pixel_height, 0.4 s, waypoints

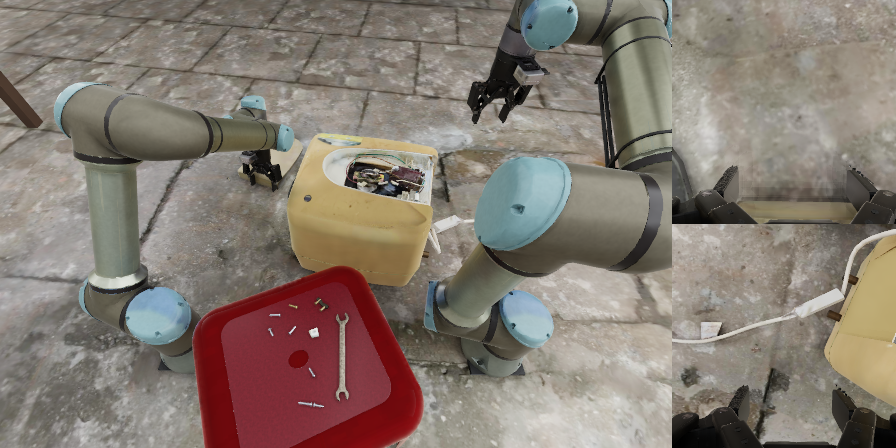R 387 489 717, 0 100 -1, -99 0 -15, 70. L -275 866 845, -3 96 -26, -92 7 38, 88. Camera 888, -1 79 61, 100 1 0

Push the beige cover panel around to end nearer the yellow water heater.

R488119399500500500499 L267183022500497500500
